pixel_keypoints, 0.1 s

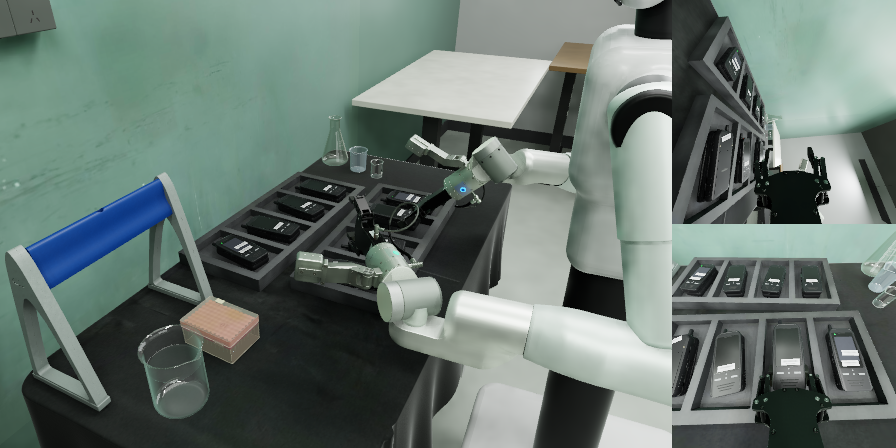R 171 -15 1233, -63 46 62, 44 -45 78, 53. L 35 -10 971, -29 -48 83, 3 -87 -49, 70. Camera 650, 0 -87 -50

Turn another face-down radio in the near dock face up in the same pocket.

R610456502567502506575486498 L542544496519460495518528498
